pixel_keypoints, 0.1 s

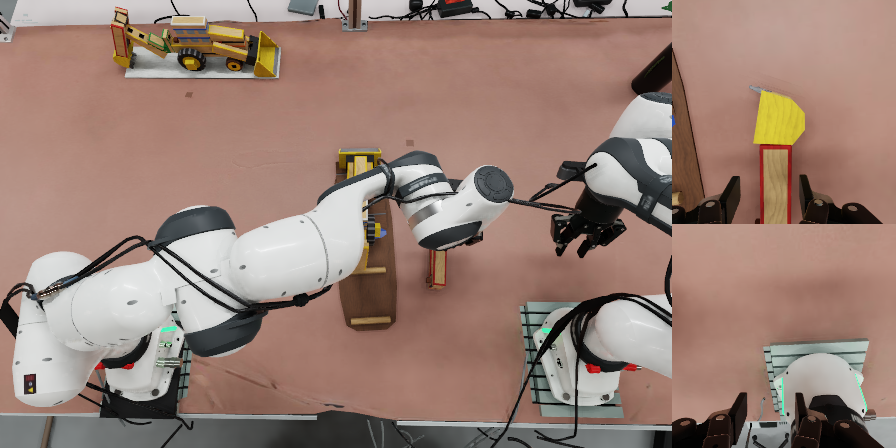R 507 59 869, -2 72 69, 99 8 -6, 44. L 260 46 986, 1 31 95, 99 9 -4, 53. Camera 1057, -3 -31 -95

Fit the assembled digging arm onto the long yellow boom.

R759479500719538500746542500 L616510526620533523588528524
